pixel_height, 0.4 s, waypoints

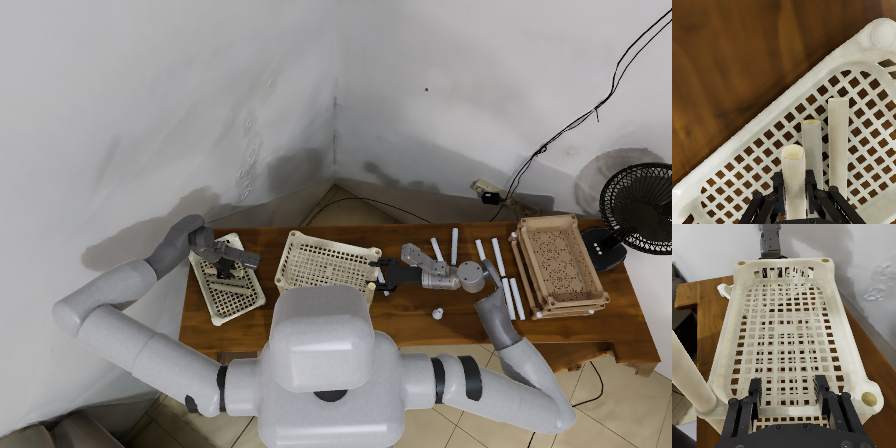R 110 1028 385, -91 38 19, 20 0 98, 48. L -315 1204 454, 17 98 -2, -16 0 -99, 17. Camera 1246, 1 89 46, 100 -1 0

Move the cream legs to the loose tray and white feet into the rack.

R372274218 L232272045500500500539
